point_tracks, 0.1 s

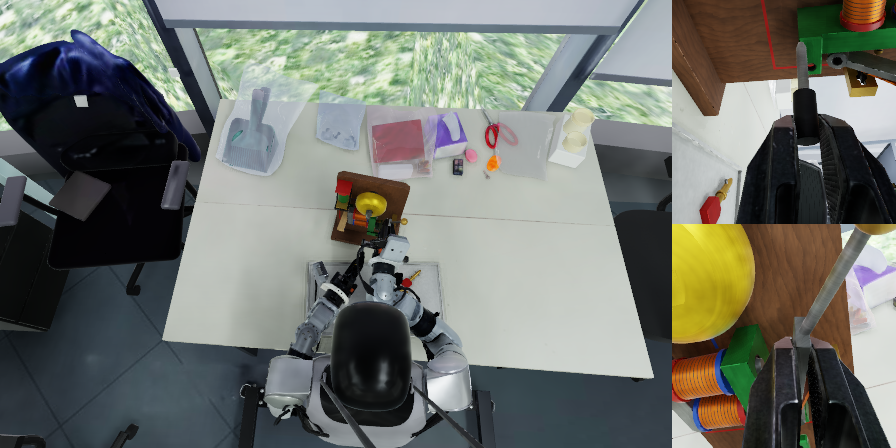R 122 -1 921, 14 -88 46, 96 24 16, 6. L 62 91 984, 57 -74 37, 10 -38 -92, 12. Camera 1038, -1 -41 -91
0: (383.4, 271.4, 0.866)
1: (382.8, 222.3, 0.919)
2: (393.1, 225.0, 0.923)
10: (333.5, 299.3, 0.940)
11: (361.8, 258.6, 0.970)
12: (359.8, 262.4, 0.999)

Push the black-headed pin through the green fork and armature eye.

0: (384.1, 270.9, 0.866)
1: (384.5, 222.0, 0.919)
2: (392.5, 224.1, 0.922)
10: (333.5, 299.3, 0.940)
11: (361.4, 259.3, 0.975)
12: (360.2, 261.7, 0.993)
